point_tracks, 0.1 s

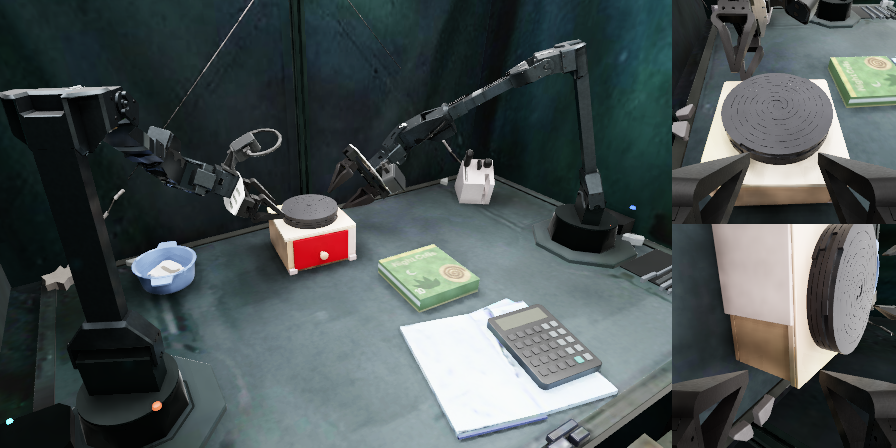R 9 -61 990, -73 68 4, -58 -59 -56, 55. L -121 -32 872, 81 30 50, 36 42 -83, 55. Camera 509, -1 -88 -48
0: (378.6, 161.3, 0.986)
1: (349.0, 207.3, 1.011)
2: (330.2, 186.6, 0.969)
10: (219.2, 187.7, 0.812)
11: (280.4, 215.7, 0.841)
12: (271.4, 201.0, 0.904)

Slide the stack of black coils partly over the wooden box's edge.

0: (376.3, 156.9, 0.988)
1: (345.9, 202.4, 1.012)
2: (327.6, 181.2, 0.969)
10: (219.1, 184.9, 0.813)
11: (280.1, 213.4, 0.842)
12: (271.3, 198.3, 0.904)
